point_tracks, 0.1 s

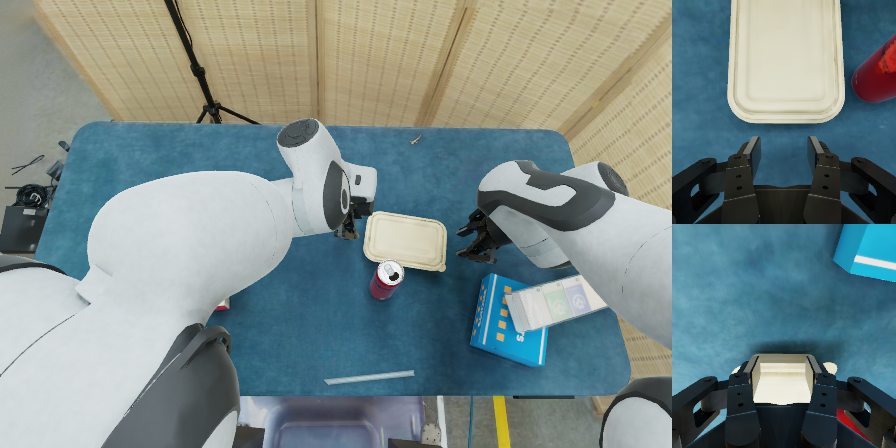R 293 42 813, -36 32 88, -16 90 -40, 41. L 44 0 825, 31 43 84, -16 90 -40, 41. Camera 840, 2 -40 -92
0: (505.0, 225.6, 0.708)
1: (464.5, 230.2, 0.826)
2: (464.0, 254.9, 0.801)
10: (339.0, 198.4, 0.724)
11: (353.1, 236.2, 0.813)
12: (356.6, 212.3, 0.838)

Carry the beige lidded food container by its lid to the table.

0: (502.4, 227.7, 0.718)
1: (462.8, 231.9, 0.836)
2: (462.2, 256.4, 0.811)
10: (338.8, 201.2, 0.733)
11: (352.7, 238.2, 0.822)
12: (356.4, 214.5, 0.847)
